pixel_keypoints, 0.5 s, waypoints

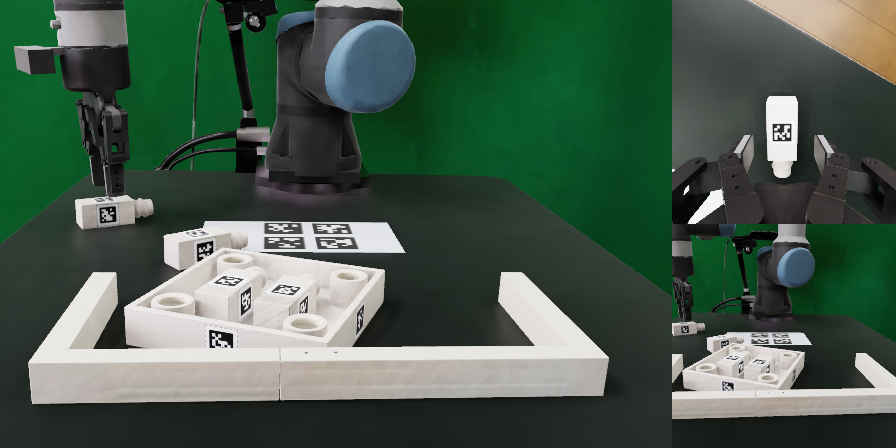R -275 -55 840, 1 95 30, -53 -25 81, 55. Camera 239, 4 -96 -27

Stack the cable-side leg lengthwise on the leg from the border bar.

R265311507280464527272454488
